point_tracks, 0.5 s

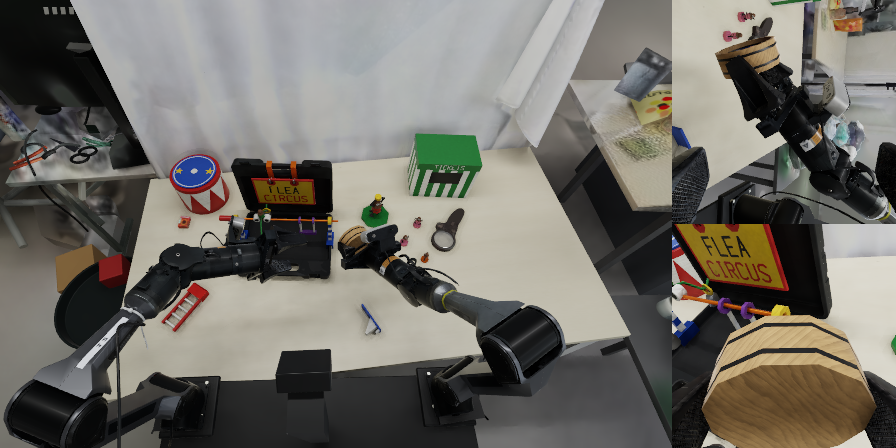R 52 47 893, -52 -36 77, 86 -24 46, 80. L -93 60 736, 86 -5 51, 39 -58 -72, 98. Camera 950, 0 -54 -84
0: (386.1, 264.1, 0.800)
1: (339.6, 248.0, 0.870)
2: (372.3, 237.6, 0.916)
10: (233.8, 258.9, 0.675)
11: (300.6, 237.3, 0.694)
12: (283.5, 266.7, 0.779)

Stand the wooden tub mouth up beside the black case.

0: (376.3, 269.2, 0.766)
1: (323.6, 255.0, 0.812)
2: (349.5, 231.1, 0.848)
10: (234.7, 260.7, 0.677)
11: (301.7, 240.0, 0.694)
12: (284.3, 269.2, 0.780)
